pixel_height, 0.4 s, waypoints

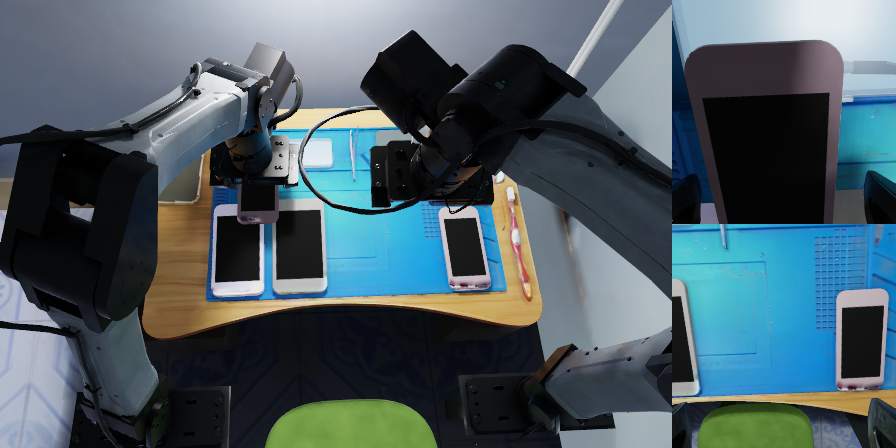R 120 532 262, 0 98 21, 100 0 3, 86. L -99 689 350, 0 100 5, 100 0 2, 81. Camera 723, 3 93 37, 100 -3 0

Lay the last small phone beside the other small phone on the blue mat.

R420190191500500500499 L259186022498500502499
